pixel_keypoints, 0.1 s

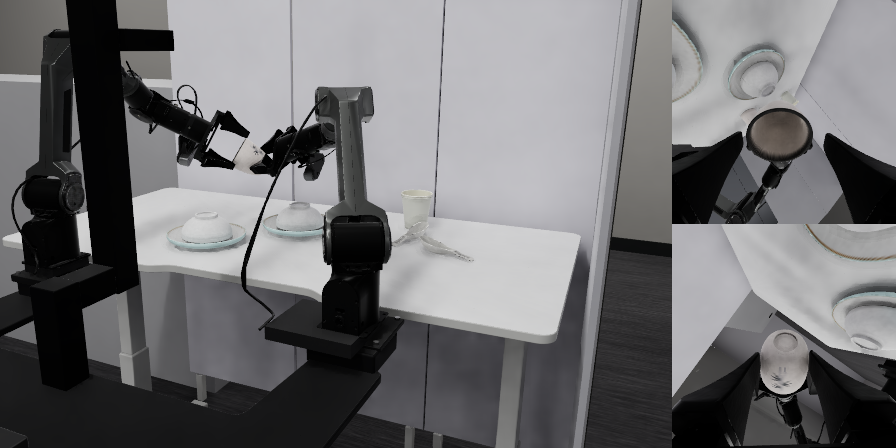R -173 -150 1474, -76 21 62, -27 76 -59, 59. L -231 -175 1476, 88 42 21, 24 -78 58, 97. Camera 426, 1 -96 -27

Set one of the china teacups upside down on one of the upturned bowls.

R454374493421384489416418498 L339344493396353495376410493
